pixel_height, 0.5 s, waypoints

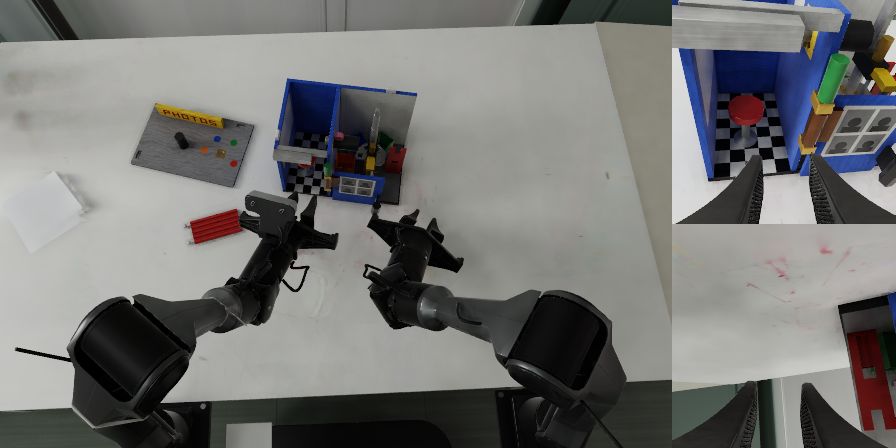R 155 880 329, 31 59 75, -89 -11 45, 25. L -49 847 352, 31 41 86, 95 -13 -29, 26. Camera 957, 1 94 35, 100 -1 0

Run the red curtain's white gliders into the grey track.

R457228086495537531500 L279207084467475479509
